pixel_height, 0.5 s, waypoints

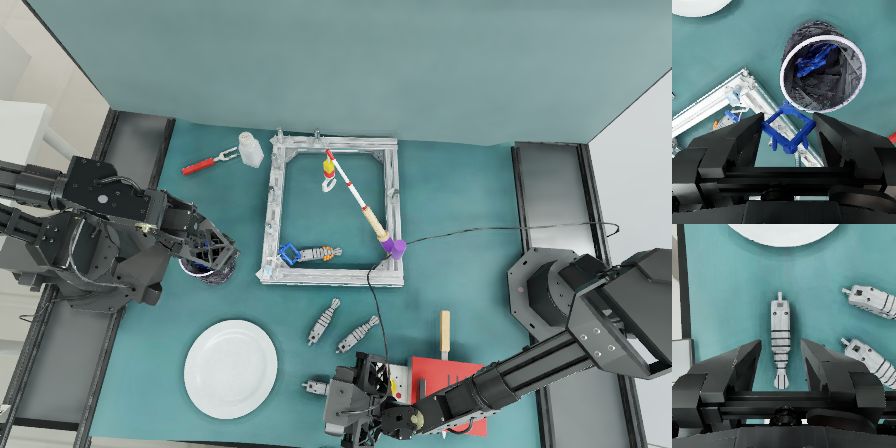R 3 763 -39, -61 78 13, 18 -2 98, 39. L -221 651 207, 7 100 6, -83 3 56, 47. Camera 802, 1 93 36, 100 -1 0

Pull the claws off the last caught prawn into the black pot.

R335394046499500502501 L198247151493486507489
